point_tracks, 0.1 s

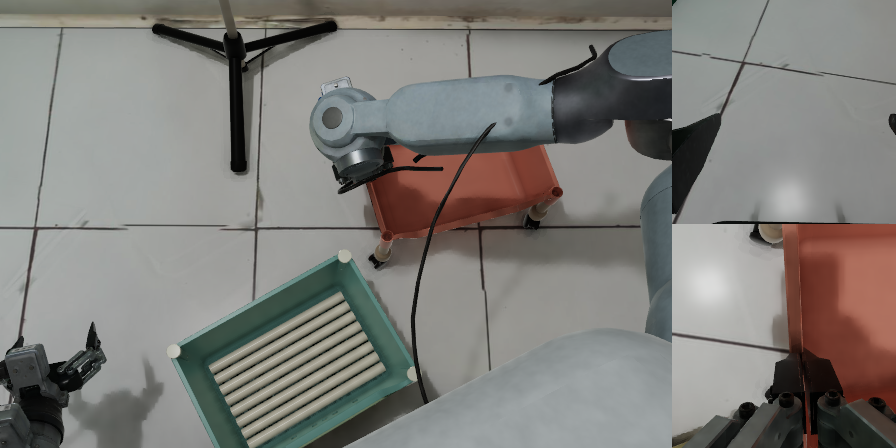R 55 -75 1117, 14 16 98, 95 -29 -9, 3. L -405 154 973, -17 -58 80, 98 -20 7, 101. Camera 1197, 0 -29 -96
0: (361.3, 161.1, 1.000)
1: (362.1, 181.6, 1.118)
2: (375.2, 177.4, 1.116)
10: (43.6, 394.1, 0.877)
11: (99.9, 321.2, 0.977)
12: (16.1, 338.5, 0.969)

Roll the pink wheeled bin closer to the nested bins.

0: (359.6, 163.3, 0.998)
1: (361.0, 182.9, 1.116)
2: (372.4, 179.1, 1.115)
